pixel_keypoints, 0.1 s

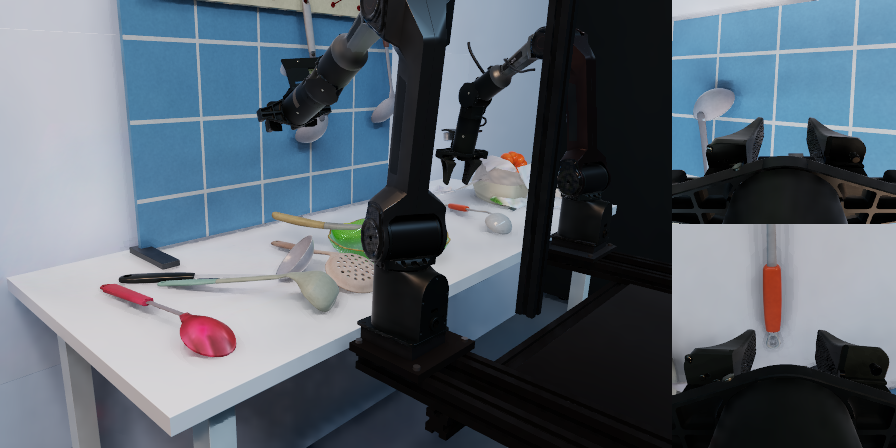R 314 -117 1431, -12 90 42, -94 4 -34, 51. L -106 -198 1081, -43 17 88, -87 18 -46, 46. Camera 358, 1 -96 -27

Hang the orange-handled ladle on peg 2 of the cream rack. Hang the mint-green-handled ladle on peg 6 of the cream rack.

R630380506637446500611448500 L460316474421360474455352478
